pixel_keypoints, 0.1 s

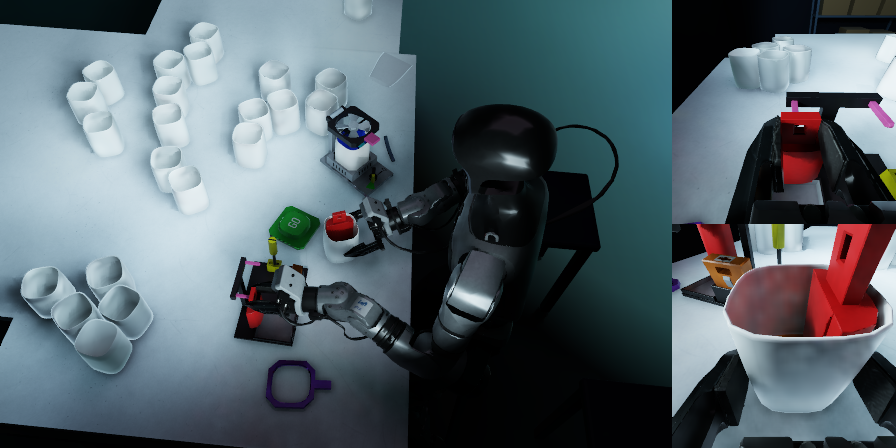R 18 33 1250, -92 38 11, -26 -80 54, 72. L -159 139 1088, -97 -2 23, 14 -82 55, 28. Camera 1090, 0 -56 -83

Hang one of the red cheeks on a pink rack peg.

R558492500513545503504501497 L472613501415597498411622504
